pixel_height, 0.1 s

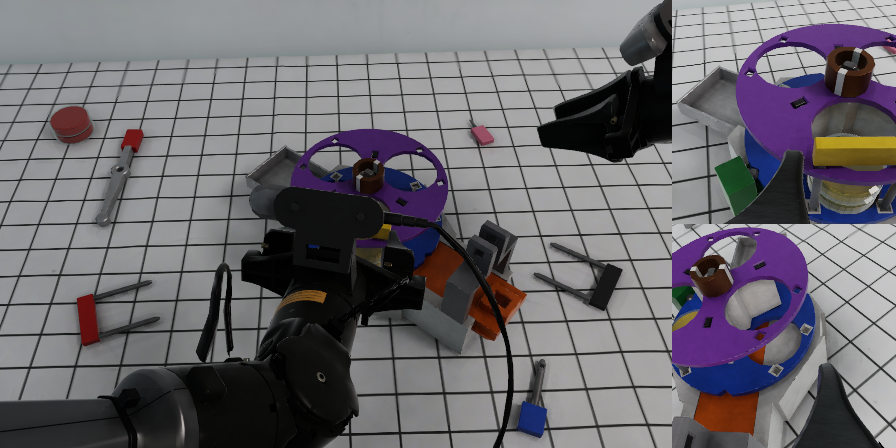R 205 390 440, -76 52 38, 54 20 82, 42. L 2 423 332, 18 41 89, 98 1 -20, 71. Camera 581, -2 77 63, 100 2 0

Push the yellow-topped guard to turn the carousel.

R558126190500498499500 L344192186505518496489
